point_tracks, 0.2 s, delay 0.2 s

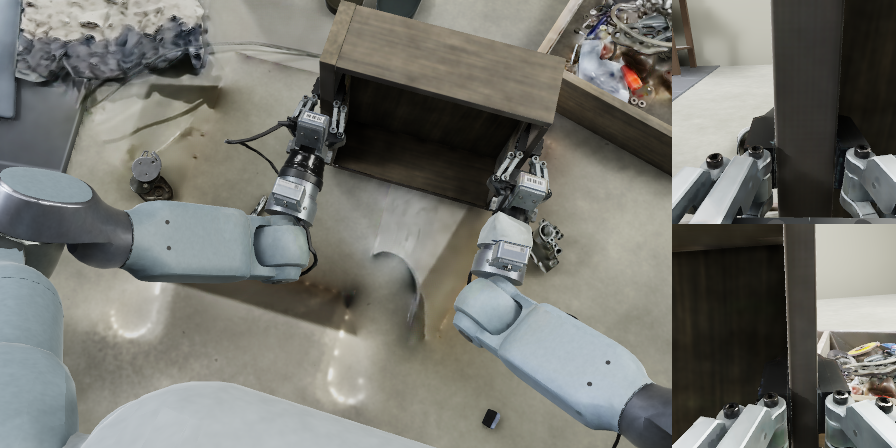R 301 -150 999, 29 -94 20, 96 28 -7, 12. L 0 -237 1023, 29 -94 20, 96 28 -7, 24. Camera 1182, 0 -28 -96
0: (515.9, 198.8, 0.975)
1: (524.1, 122.6, 1.001)
2: (544.5, 128.1, 0.998)
10: (313.2, 142.2, 1.000)
11: (349.3, 75.3, 1.022)
12: (322.4, 68.1, 1.025)

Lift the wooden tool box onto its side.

0: (513.3, 199.5, 0.992)
1: (525.9, 124.4, 1.012)
2: (538.7, 127.9, 1.010)
10: (314.9, 145.3, 1.017)
11: (343.1, 76.1, 1.035)
12: (331.0, 72.8, 1.036)
